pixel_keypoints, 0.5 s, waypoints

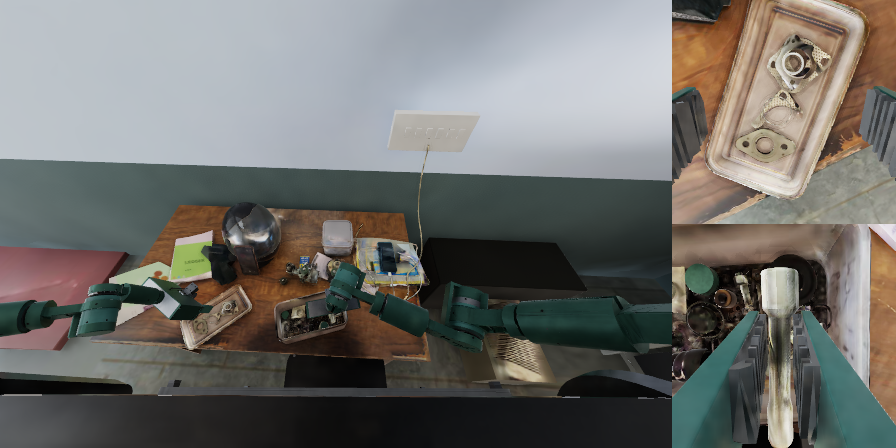R -18 289 758, -7 38 92, 98 -14 13, 13. L -462 267 742, 13 41 90, 85 42 -31, 75. Base. Camera 904, 0 -61 -79

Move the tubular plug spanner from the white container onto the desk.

R531634462520635469526633467 L337611500375629498355605502 B500500500
